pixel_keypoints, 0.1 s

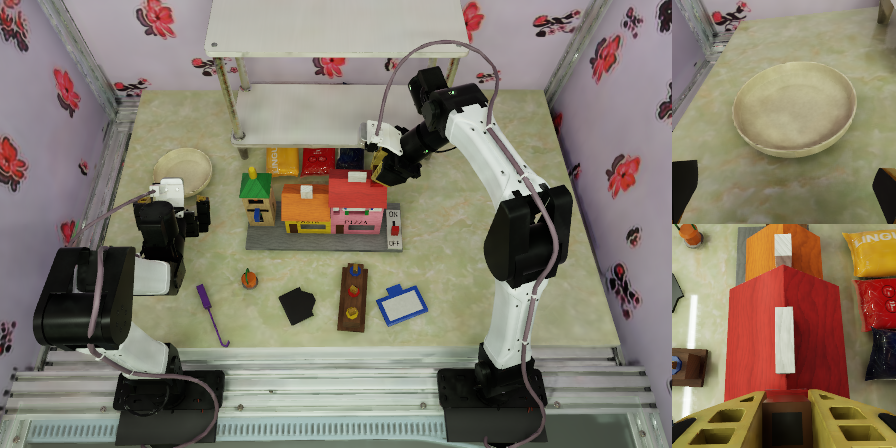R 81 -102 927, -61 38 69, 1 -87 49, 19. L -348 -49 1015, -20 -60 77, 98 -4 21, 93. Camera 952, 0 -49 -87

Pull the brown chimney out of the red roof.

R589365474542419481542407471 L336518500
